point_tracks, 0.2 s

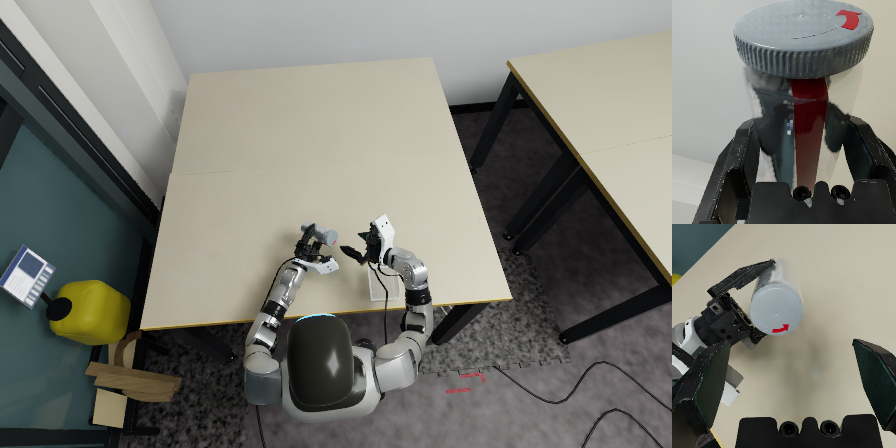R 48 50 1046, -77 -30 56, 64 -39 66, 82. L -60 24 1120, 38 -83 41, 38 55 75, 52. Camera 1099, -2 -50 -86
0: (388.0, 256.1, 0.978)
1: (341.5, 249.2, 1.012)
2: (363.0, 234.2, 1.080)
10: (300.2, 265.7, 1.071)
11: (321.4, 237.7, 1.147)
12: (311.6, 225.3, 1.093)

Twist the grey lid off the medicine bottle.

0: (385.0, 255.8, 0.979)
1: (338.2, 250.3, 1.010)
2: (359.1, 235.1, 1.080)
10: (298.8, 263.3, 1.069)
11: (317.0, 231.4, 1.128)
12: (312.9, 226.2, 1.104)
